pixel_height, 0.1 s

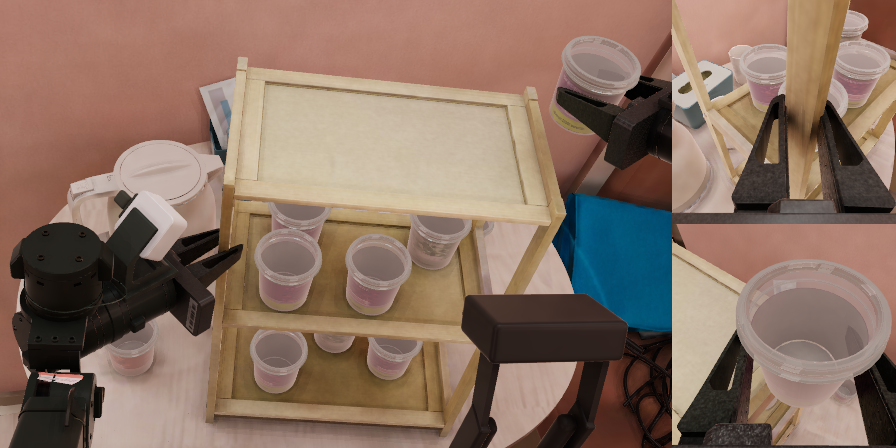R 293 459 591, -60 22 76, 78 0 62, 57. L -23 625 507, 70 13 70, 71 1 -71, 20. Camera 954, 10 75 66, 99 -13 0

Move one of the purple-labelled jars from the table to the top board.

R554093493500499500493 L227248329500500500492
